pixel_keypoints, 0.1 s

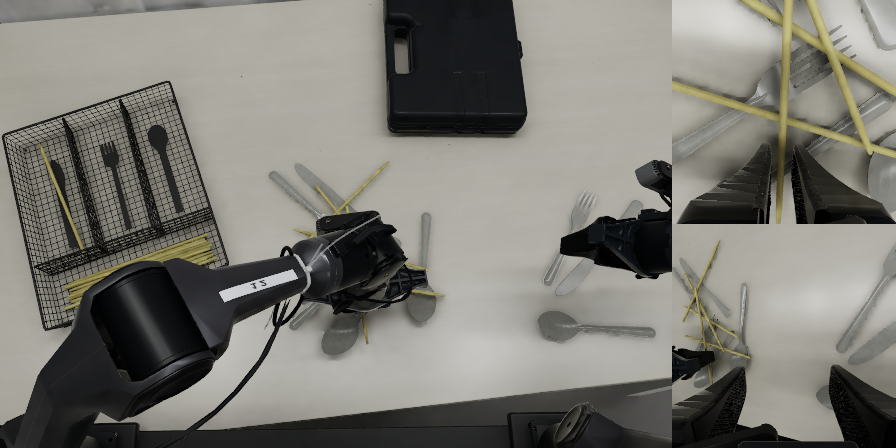R 313 32 750, -51 9 85, 85 22 49, 59. L 36 105 847, 0 36 93, 99 -13 5, 15. Camera 849, 2 -37 -93

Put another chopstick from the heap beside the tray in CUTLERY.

R846530500729528498772548501 L529577503532612502517614502
